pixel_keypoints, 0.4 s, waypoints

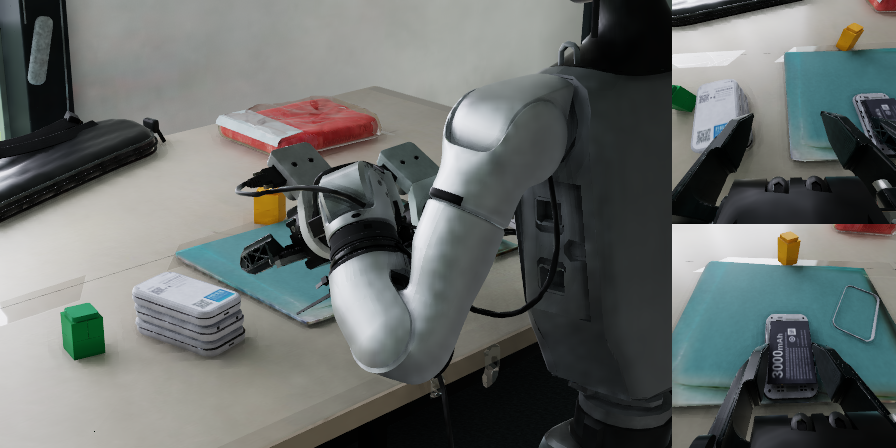R 55 28 1344, -52 32 79, 75 -27 60, 47. L -58 30 1230, -54 28 79, 76 -24 60, 74. Camera 550, 0 -93 -37

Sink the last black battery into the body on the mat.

R612489502529552504566530499 L508494500480525501404563499
